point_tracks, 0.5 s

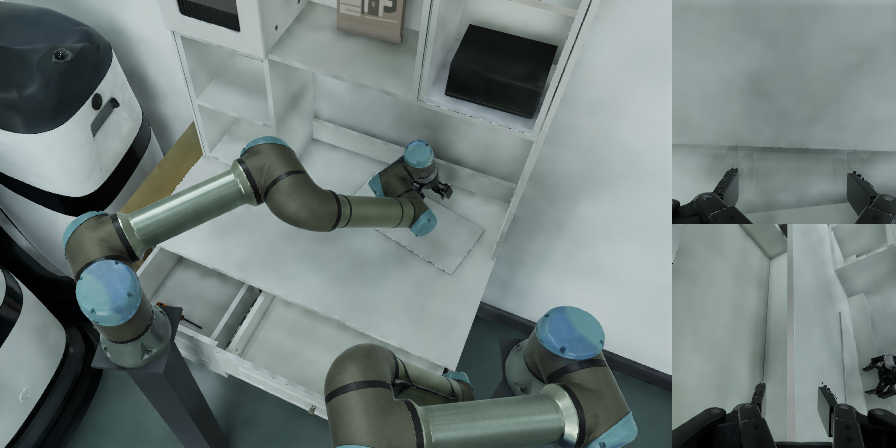R 153 390 1466, -15 -43 89, 22 -89 -40, 45. L 300 -109 1873, 26 25 93, -81 -47 35, 88. Camera 1482, 0 -58 -81
0: (410.8, 417.4, 1.359)
1: (394.7, 392.6, 1.478)
2: (401.8, 371.7, 1.453)
10: (426.8, 176.9, 1.761)
11: (416.7, 181.6, 1.892)
12: (446.2, 197.1, 1.854)

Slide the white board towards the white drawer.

0: (410.8, 417.5, 1.359)
1: (394.7, 392.7, 1.479)
2: (401.9, 371.6, 1.452)
10: (430.4, 177.9, 1.765)
11: (420.9, 181.6, 1.896)
12: (449.7, 198.1, 1.857)
